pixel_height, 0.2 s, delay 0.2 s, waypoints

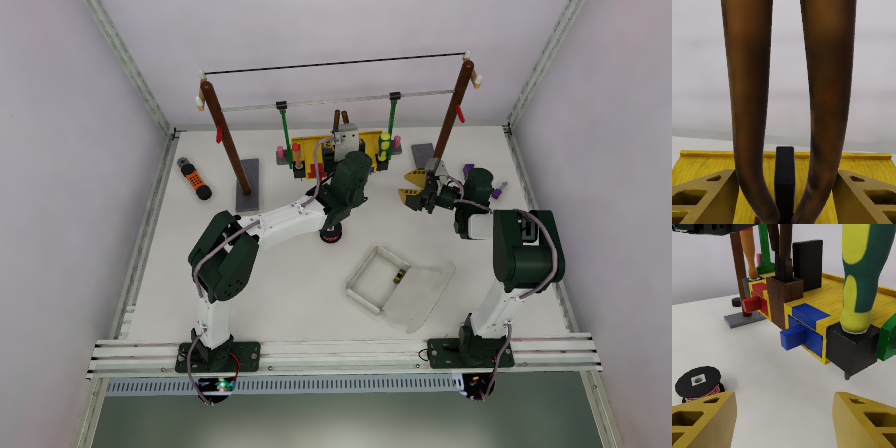R 171 793 568, -90 8 42, 43 4 90, 46. L 5 699 628, -10 14 98, 99 -1 11, 47. Camera 950, -1 87 50, 100 1 0

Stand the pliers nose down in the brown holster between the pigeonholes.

R418183164501509491499 L342145242498501502462
